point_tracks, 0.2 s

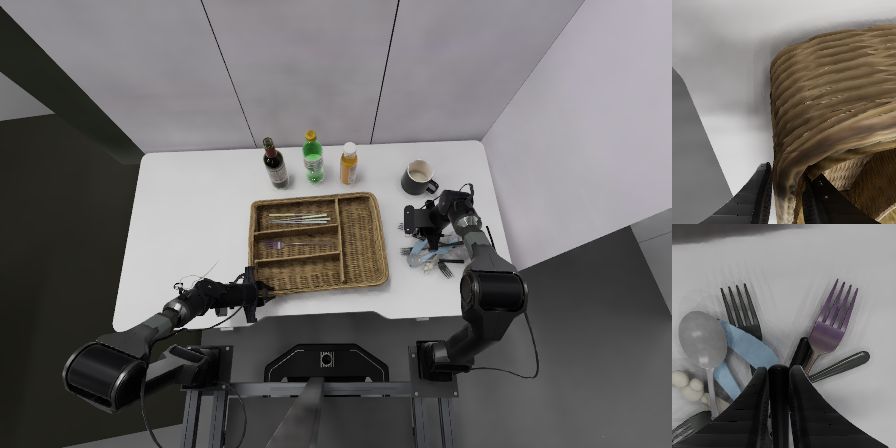R 251 28 979, -13 36 92, 4 -93 37, 11. L -187 194 934, 52 14 85, -9 -97 22, 17. Camera 1012, 1 -35 -94
0: (438.5, 218.4, 0.868)
1: (421.7, 238.7, 0.974)
2: (421.1, 228.8, 0.985)
10: (236.1, 295.0, 0.833)
11: (268.8, 286.7, 0.938)
12: (269.3, 300.1, 0.930)

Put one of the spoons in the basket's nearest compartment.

0: (443.2, 212.2, 0.829)
1: (425.5, 232.2, 0.936)
2: (425.1, 225.6, 0.944)
10: (236.1, 294.9, 0.833)
11: (268.9, 288.3, 0.937)
12: (269.3, 298.3, 0.931)
